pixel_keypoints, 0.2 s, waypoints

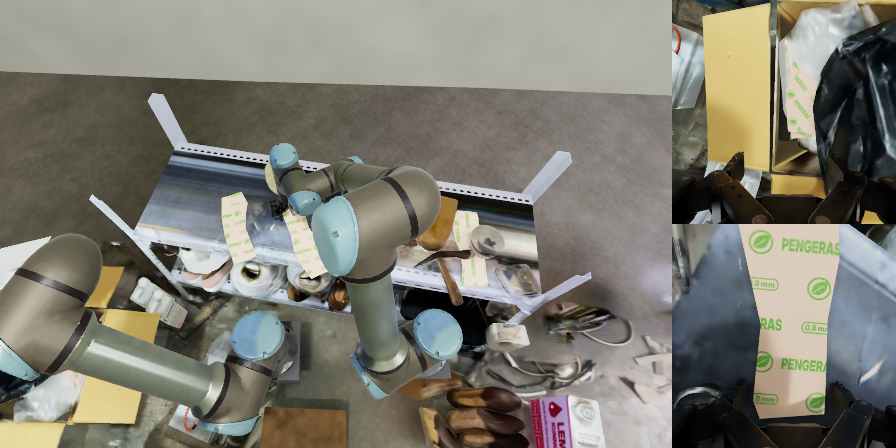R -143 -33 1225, -2 48 88, -92 33 -20, 88. L -877 318 1126, -1 48 88, -100 0 -1, 87. Camera 1605, 2 -48 -88

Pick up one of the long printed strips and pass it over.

R455457500470479498446491501 L194637500204651500241651500
